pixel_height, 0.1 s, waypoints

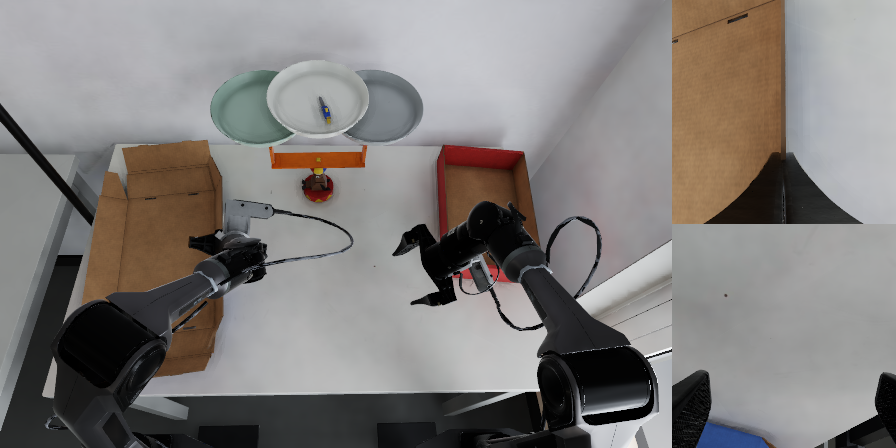R 161 742 300, -47 88 -1, 32 16 -93, 93. L -207 792 393, -41 75 53, 90 41 12, 3. Camera 850, 3 87 48, 100 -3 0

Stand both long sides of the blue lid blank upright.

R404279111498499503501 L242250049502489488497
